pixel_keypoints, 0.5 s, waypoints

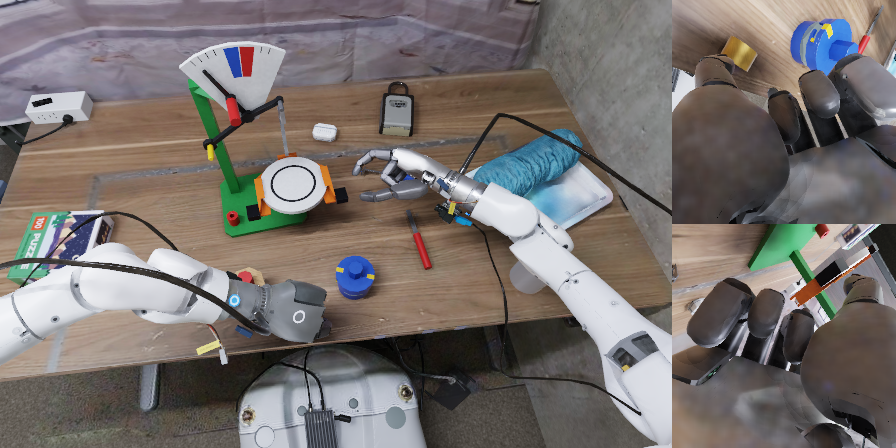R 52 -76 780, -88 39 26, 23 85 -48, 46, tips -48 -137 237, -46 -193 238, -14 -136 142, 7 -136 145, 23 -142 130. L -60 170 726, 2 9 100, 100 2 -2, 48, tips -40 135 233, -40 195 234, -12 139 144, 10 141 147, 28 145 133. Camera 788, 0 -50 -86

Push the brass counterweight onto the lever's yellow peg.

R583402500522421502531464498t500500500i500500500 L461657516487639515448638513i500500500
